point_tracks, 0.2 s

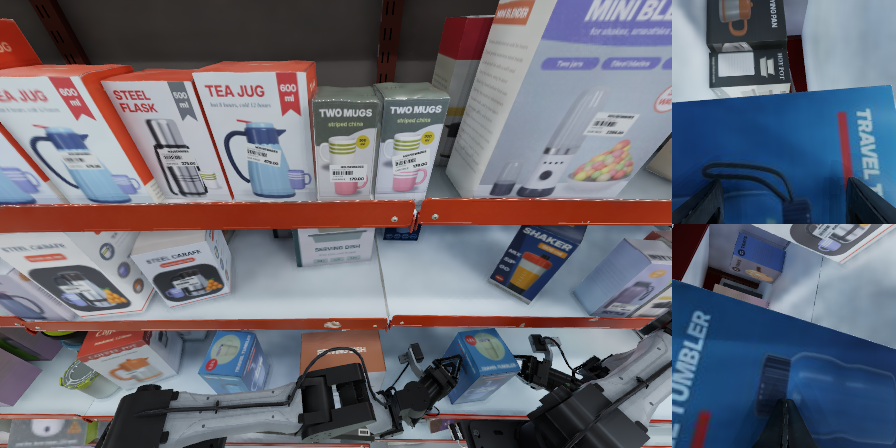R 454 367 675, -80 -22 56, 36 56 74, 0. L 319 377 669, 81 -42 40, -3 -72 -69, 60. Camera 883, -1 -77 -64
0: (559.8, 383.6, 0.608)
1: (502.9, 357.8, 0.667)
2: (501.9, 359.0, 0.682)
10: (424.0, 394.3, 0.620)
11: (458.3, 358.2, 0.641)
12: (449.6, 368.1, 0.696)

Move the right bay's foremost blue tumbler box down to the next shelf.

0: (568.6, 387.7, 0.600)
1: (510.3, 360.9, 0.660)
2: (509.2, 361.8, 0.675)
10: (417.9, 398.4, 0.620)
11: (448.2, 357.8, 0.643)
12: (439.1, 365.1, 0.703)
